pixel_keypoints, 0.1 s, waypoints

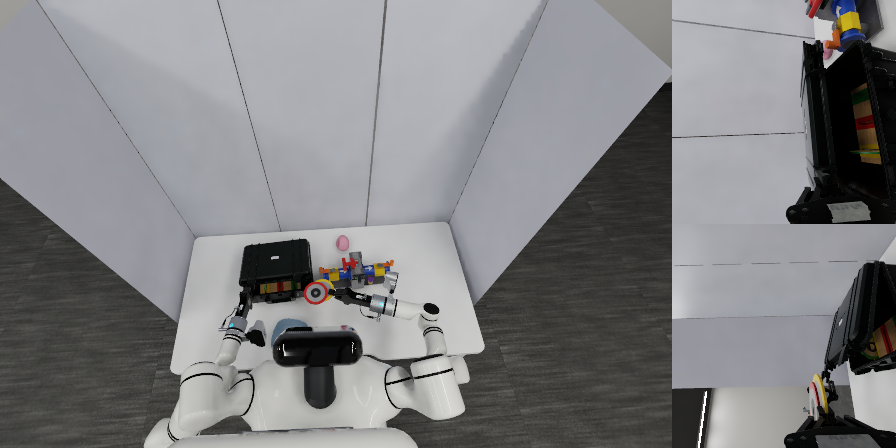R -15 229 1164, -97 -20 15, 2 55 83, 3. L -310 234 1262, 9 -66 75, 5 75 66, 11. Camera 1376, -2 -56 -83

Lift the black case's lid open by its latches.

R530614499495601504496603496 L404631494414591490413586495
